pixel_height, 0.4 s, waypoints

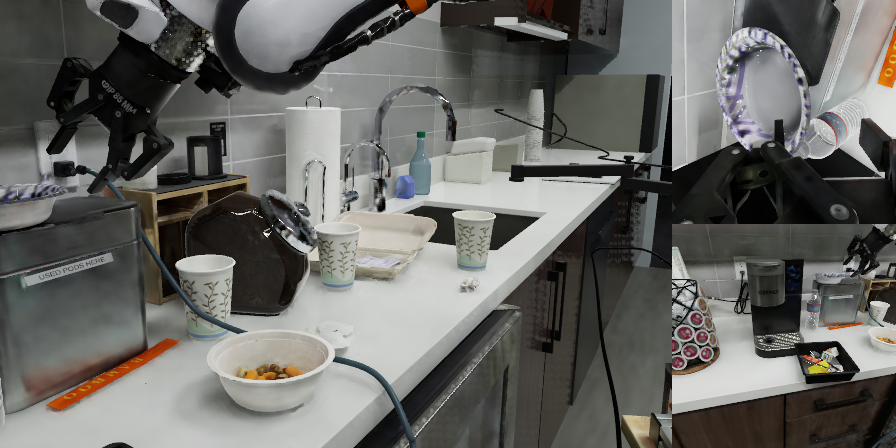R -284 84 676, -64 75 18, 72 67 -19, 60. Camera 372, 0 21 98, 100 0 0

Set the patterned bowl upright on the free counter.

R045196253500500500492
